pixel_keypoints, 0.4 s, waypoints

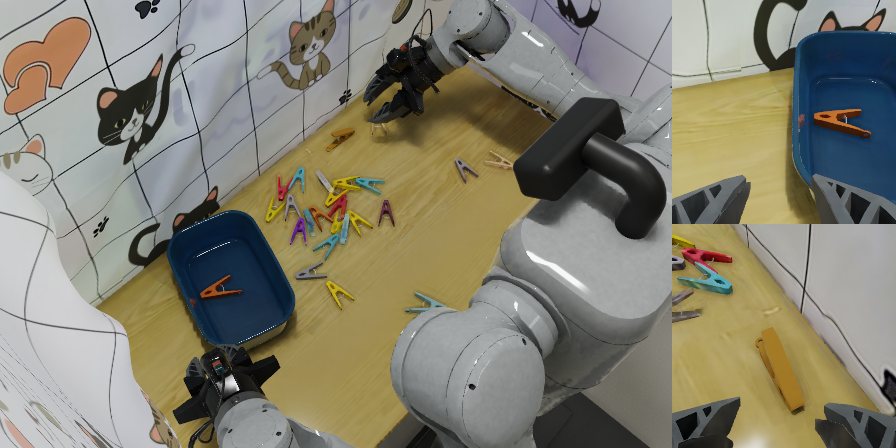R 71 -217 1328, -72 49 50, -24 -84 48, 42. L -182 192 1006, -42 -31 85, 86 -44 26, 30. Camera 1102, 0 -51 -86

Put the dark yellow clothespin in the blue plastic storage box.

R554317537511389534504349536 L399764500389687500360710501
